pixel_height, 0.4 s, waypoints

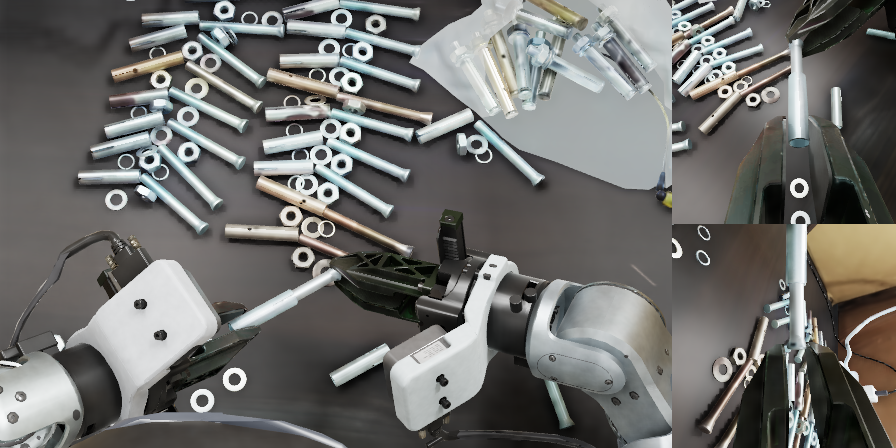R 9 670 184, -88 35 33, -13 -83 54, 10. L -61 654 146, 70 56 44, 54 -1 -84, 10. Camera 759, 0 95 31, 100 0 0

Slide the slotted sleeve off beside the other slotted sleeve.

R348273090500500501490 L231329105501500500490
